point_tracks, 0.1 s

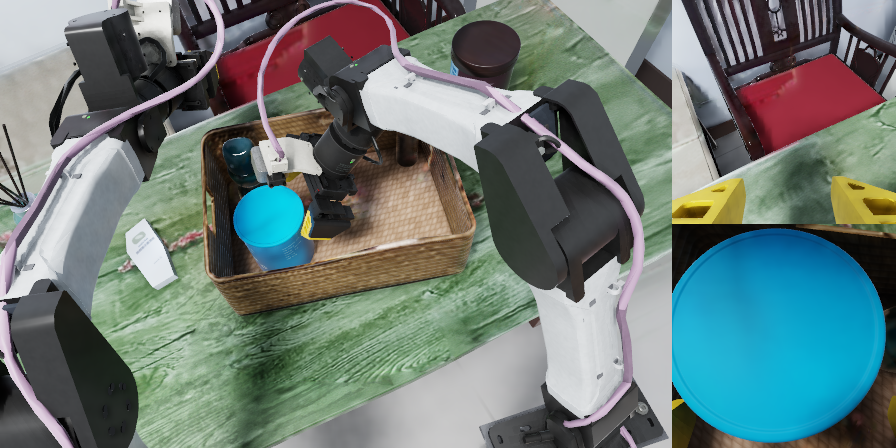R -53 -31 703, -52 58 63, -33 -82 48, 94. L -204 -216 671, 8 -57 82, 99 -2 -11, 42. Camera 710, -11 -48 -87
0: (343.8, 144.7, 0.628)
1: (311.0, 234.9, 0.676)
2: (287.6, 171.4, 0.730)
10: (151.5, 96.6, 0.573)
11: (207.4, 63.2, 0.668)
12: (163.5, 65.8, 0.674)

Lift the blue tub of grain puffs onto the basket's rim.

0: (338.6, 154.2, 0.638)
1: (306.2, 242.1, 0.687)
2: (283.5, 178.0, 0.741)
